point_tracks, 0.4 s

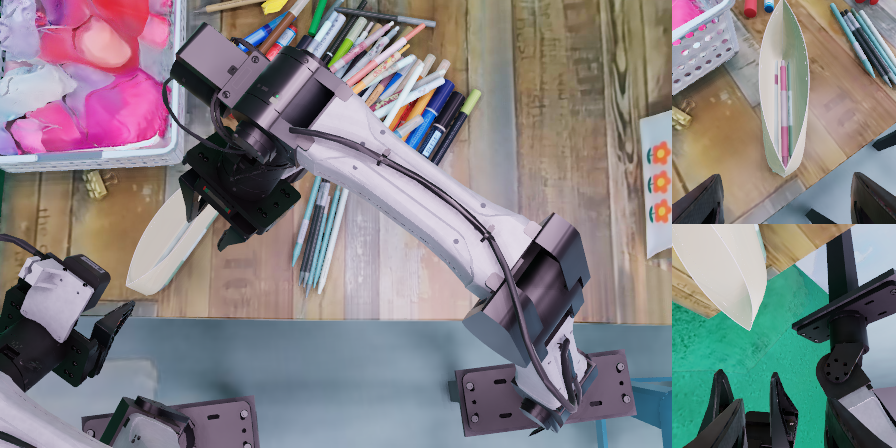R -125 1 845, -46 53 71, 73 69 -5, 40. L -249 74 884, 42 -44 79, 82 55 -13, 62. Camera 1044, 0 -19 -98
0: (258.5, 155.0, 0.760)
1: (190.7, 204.8, 0.847)
2: (233.5, 245.5, 0.844)
10: (18.5, 358.8, 0.789)
11: (130.8, 315.7, 0.879)
12: (69.8, 272.3, 0.889)

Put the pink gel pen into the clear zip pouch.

0: (257.3, 155.2, 0.764)
1: (191.1, 205.5, 0.851)
2: (233.8, 246.2, 0.847)
10: (17.2, 360.1, 0.787)
11: (129.0, 316.9, 0.878)
12: (67.1, 272.7, 0.887)
